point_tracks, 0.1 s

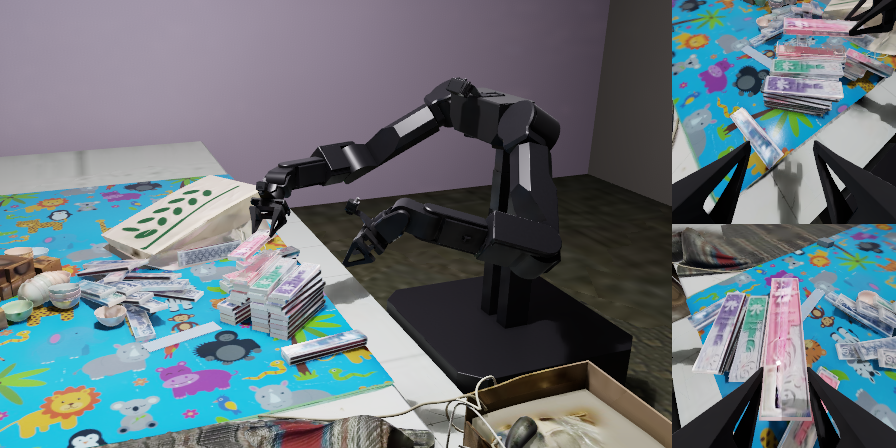R -200 22 1887, -22 85 -49, -96 -8 28, 48. L 37 76 1645, -69 59 43, 26 -35 90, 72. Camera 853, 0 -94 -34
0: (274.1, 195.9, 1.946)
1: (274.3, 233.3, 1.878)
2: (251.2, 231.2, 1.897)
10: (388.1, 226.6, 1.593)
11: (356.2, 248.8, 1.686)
12: (346.9, 263.8, 1.603)

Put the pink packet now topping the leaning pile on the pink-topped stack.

0: (271.9, 193.6, 1.940)
1: (269.1, 230.3, 1.871)
2: (250.3, 228.2, 1.886)
10: (389.3, 223.1, 1.584)
11: (357.4, 246.6, 1.676)
12: (348.0, 260.8, 1.592)
